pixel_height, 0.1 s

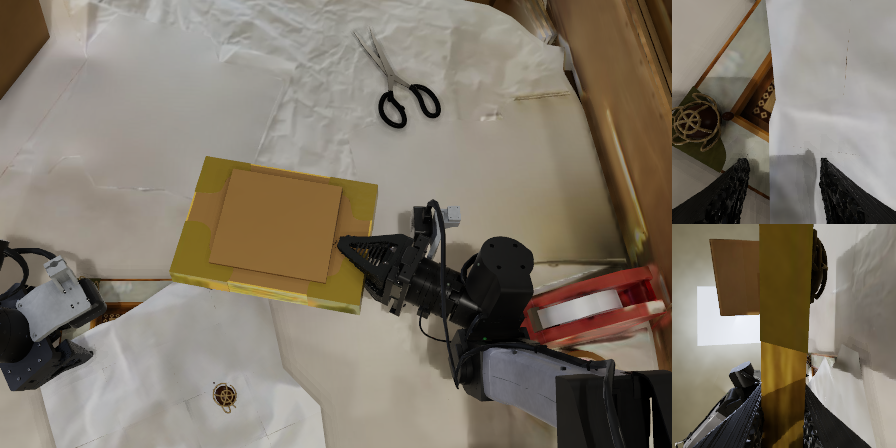R 127 722 328, -88 14 44, 13 99 -7, 17. L -189 818 229, 50 84 22, 54 -10 -83, 50. Camera 857, 14 89 44, 99 -16 0

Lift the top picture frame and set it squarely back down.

R347249135500500500483 L076337030501498499501
